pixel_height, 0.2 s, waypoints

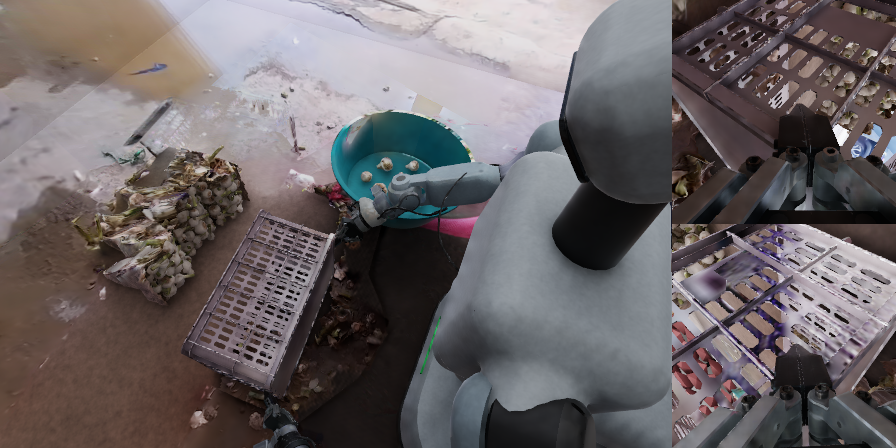R -30 973 509, -76 56 -32, 63 74 -21, 0. L -175 972 101, -49 51 71, -55 -81 21, 0. Camera 1145, 0 85 52, 100 0 0

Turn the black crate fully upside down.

R325252183495496502500 L270384184504504501500
